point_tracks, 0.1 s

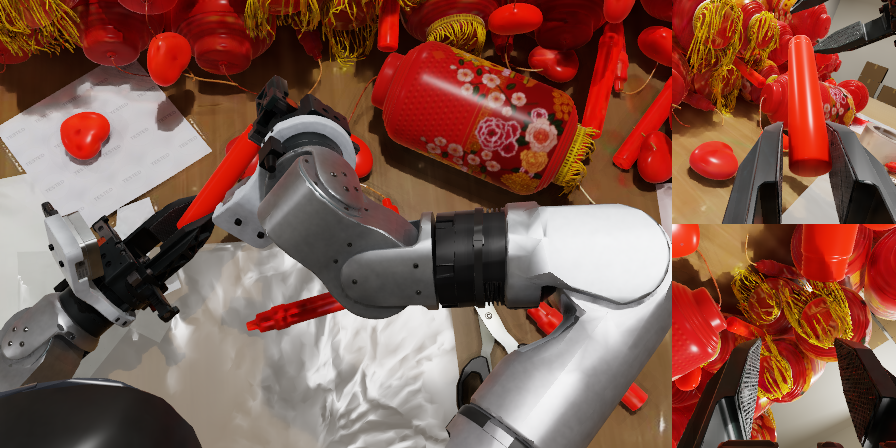R -29 -96 651, -11 -53 84, -79 -47 -40, 41. L -116 -10 684, 76 -65 5, 56 61 -56, 20. Camera 751, -1 -32 -95
0: (312.0, 175.0, 0.550)
1: (329.7, 123.2, 0.663)
2: (268.5, 82.7, 0.639)
10: (87.7, 306.4, 0.678)
11: (209.4, 226.9, 0.672)
12: (187.1, 198.2, 0.695)

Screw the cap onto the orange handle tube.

0: (340.2, 165.3, 0.554)
1: (351.7, 138.4, 0.673)
2: (285.7, 104.5, 0.655)
10: (87.7, 306.4, 0.678)
11: (203.6, 219.5, 0.678)
12: (192.5, 205.2, 0.689)
